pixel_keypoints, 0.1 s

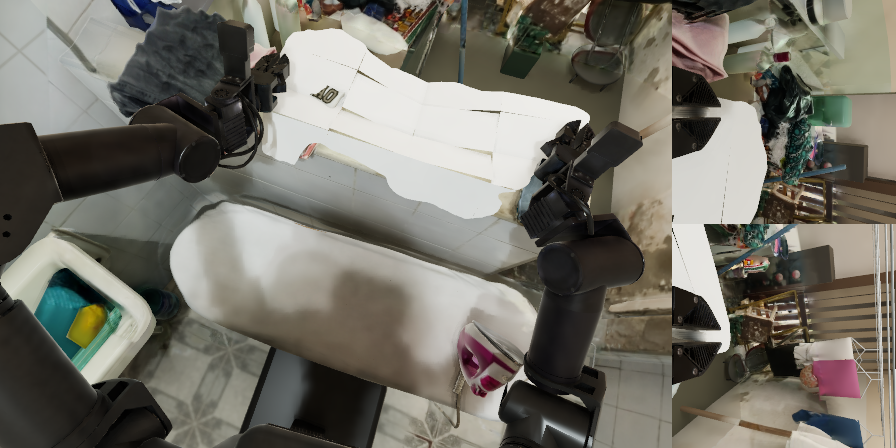R 473 -184 677, 53 -66 53, 83 55 -13, 10. L -118 -343 730, 25 -70 67, 96 25 -9, 9. Camera 1012, 0 -31 -95

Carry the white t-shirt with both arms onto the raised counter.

R730412500735356499745364501 L422295500449260501440257499
